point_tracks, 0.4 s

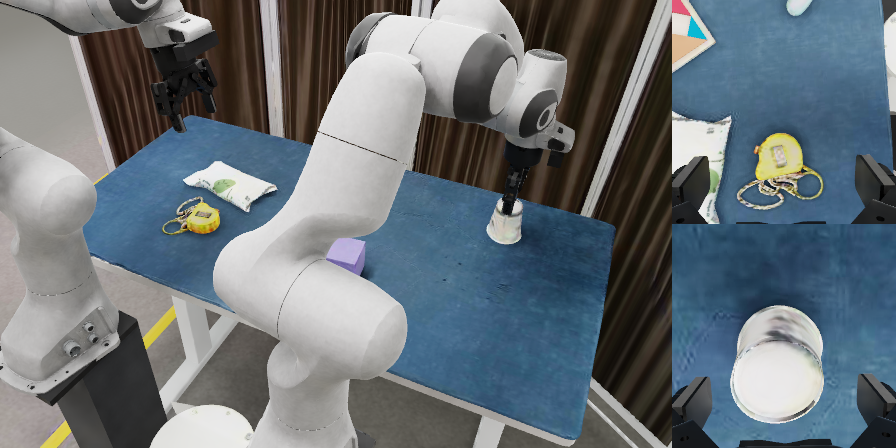R 381 -52 1266, -1 78 62, -42 56 -71, 85. L -274 -206 1145, 20 83 52, -48 55 -69, 85. Camera 856, 1 -77 -64
0: (522.9, 152.8, 1.191)
1: (516.2, 187.6, 1.303)
2: (506.1, 213.3, 1.229)
10: (175.3, 59.4, 1.083)
11: (178.6, 130.6, 1.109)
12: (213.1, 108.1, 1.181)

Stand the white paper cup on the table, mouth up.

0: (522.7, 160.1, 1.203)
1: (515.8, 193.9, 1.315)
2: (505.8, 219.8, 1.241)
